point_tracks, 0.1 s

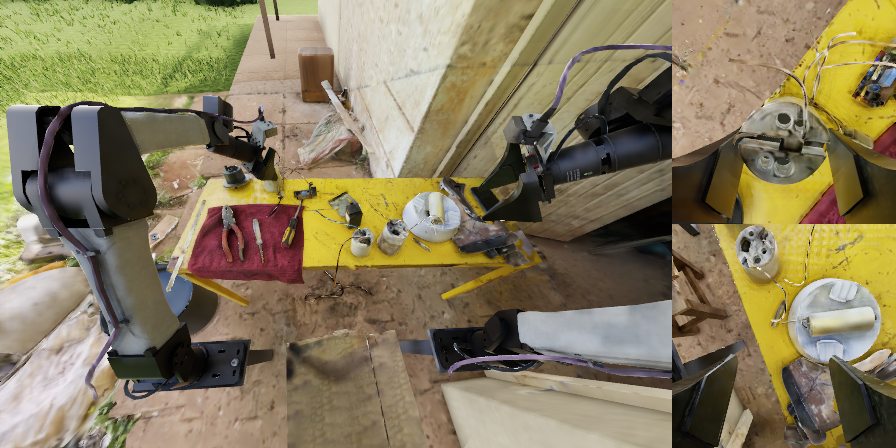R 320 -51 399, -69 20 70, 32 -78 54, 83. L -228 -182 644, 52 -1 85, 66 64 -40, 69. Camera 515, 2 -55 -84
0: (576.5, 178.7, 0.315)
1: (490.2, 218.2, 0.371)
2: (484.4, 183.6, 0.426)
10: (235.0, 161.1, 0.541)
11: (276.3, 177.9, 0.626)
12: (262.9, 164.3, 0.661)

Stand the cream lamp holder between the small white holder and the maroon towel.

0: (576.4, 178.8, 0.315)
1: (490.2, 218.2, 0.371)
2: (484.4, 183.7, 0.426)
10: (227.4, 153.3, 0.513)
11: (268.5, 168.5, 0.606)
12: (261.0, 161.0, 0.625)
